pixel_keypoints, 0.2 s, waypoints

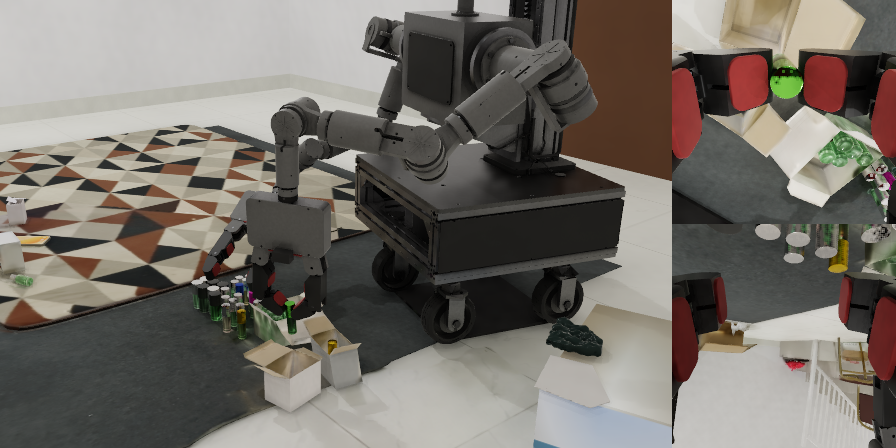R -278 140 1982, -36 73 -58, 92 19 -33, 106. L -102 207 1691, -1 90 43, -92 -18 35, 2. Camera 947, 0 -94 -34

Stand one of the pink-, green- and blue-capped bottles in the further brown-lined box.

R415529500 L453572497452641495457643497
